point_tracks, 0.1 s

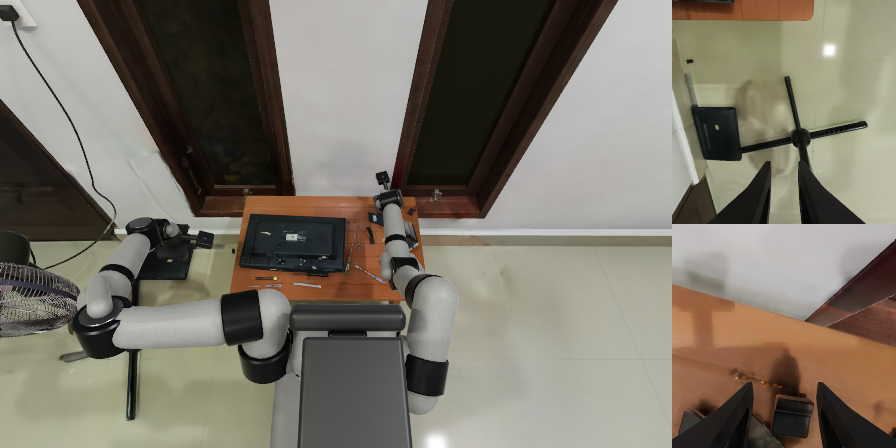R 186 -82 1426, -5 -1 100, 96 -26 4, 40. L -445 92 1091, -1 54 84, 0 84 -54, 17. Camera 1191, 1 -54 -84
0: (390.6, 201.0, 1.306)
1: (377.0, 204.8, 1.425)
2: (392.0, 200.7, 1.427)
10: (169.0, 234.1, 0.990)
11: (182.7, 260.9, 1.081)
12: (185.5, 249.7, 1.101)

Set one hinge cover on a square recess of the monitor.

0: (391.4, 201.7, 1.309)
1: (377.9, 205.6, 1.427)
2: (393.1, 201.4, 1.430)
10: (169.0, 234.2, 0.990)
11: (182.6, 261.0, 1.081)
12: (185.5, 249.6, 1.101)
